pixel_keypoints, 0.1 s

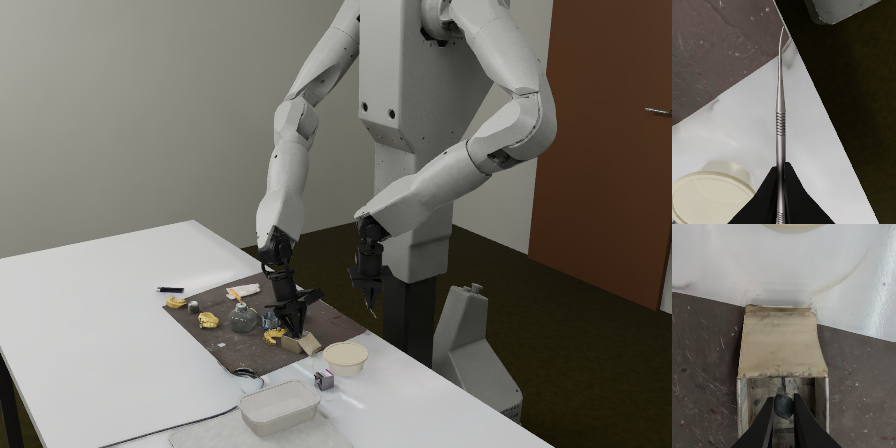R -97 268 1771, 26 96 13, -61 27 -75, 12. L 84 200 1767, 1 94 35, 99 -6 13, 4. Base. Head 0 57. Camera 901, 0 -94 -34

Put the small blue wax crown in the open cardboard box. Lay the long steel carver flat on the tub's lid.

R449595500465661498459665503 L534554500536620500530621500 E500501
